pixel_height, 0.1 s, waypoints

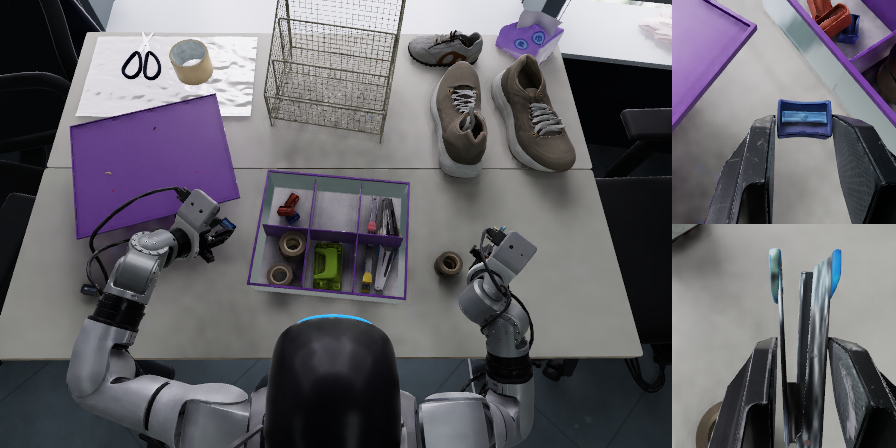R 299 769 292, 42 60 68, 78 15 -61, 22. L -196 763 339, 48 67 57, 77 -1 -64, 24. Camera 851, 1 91 41, 100 -1 0

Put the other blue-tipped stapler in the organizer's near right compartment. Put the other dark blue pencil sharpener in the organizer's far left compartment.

R473253082505486500478 L241217088498500497476
